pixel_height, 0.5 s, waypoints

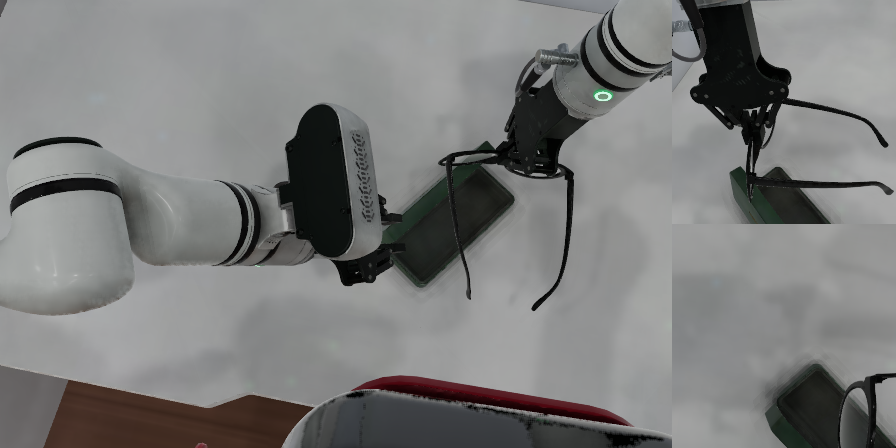R 172 648 314, -23 97 3, 2 3 -100, 4. L 46 619 220, 59 77 24, 11 22 -97, 20. Camera 812, 0 94 35, 100 0 0

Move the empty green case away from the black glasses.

R544151164505449486496 L436246124475440505501
